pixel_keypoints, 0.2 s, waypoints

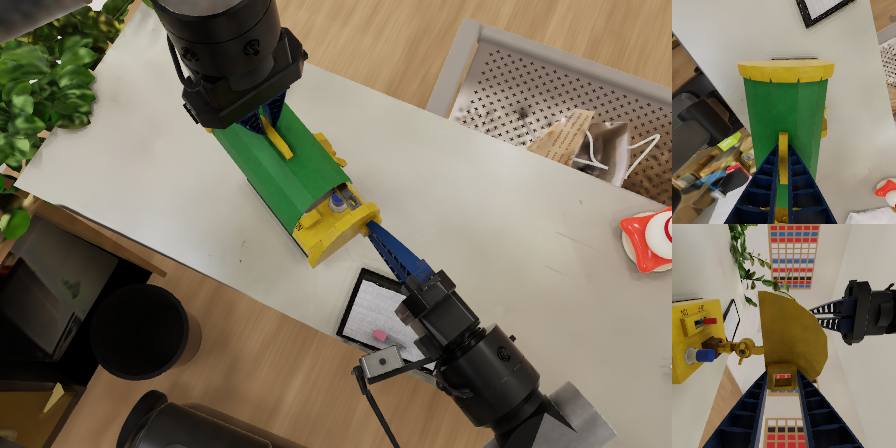R 46 12 579, -61 -75 24, -2 -28 -96, 27. L -78 -110 561, 3 29 96, 79 -60 15, 8. Camera 758, 0 -29 -96

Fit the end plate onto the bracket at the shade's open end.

R606628504537508482537502527 L408257500438345499423360501
